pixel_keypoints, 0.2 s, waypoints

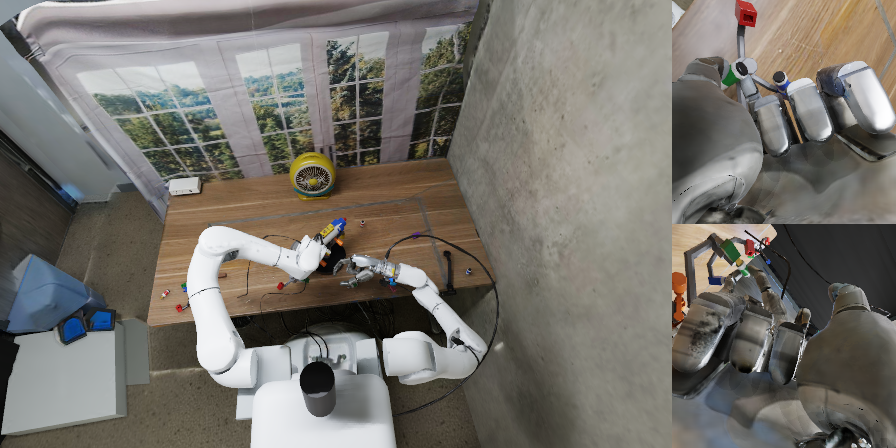R 11 199 1273, -81 59 -9, 58 74 -34, 29, tips -37 -146 238, -35 -184 238, -11 -149 138, 8 -150 135, 27 -154 126. L -155 202 1388, -45 80 40, -28 -55 78, 13, tips -50 156 230, -49 177 230, -27 152 133, -6 155 129, 17 164 122. Camera 1406, -1 -55 -84

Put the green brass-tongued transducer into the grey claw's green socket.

R529552500498571502508592499i500500500r500500500 L475541502461574498462578506
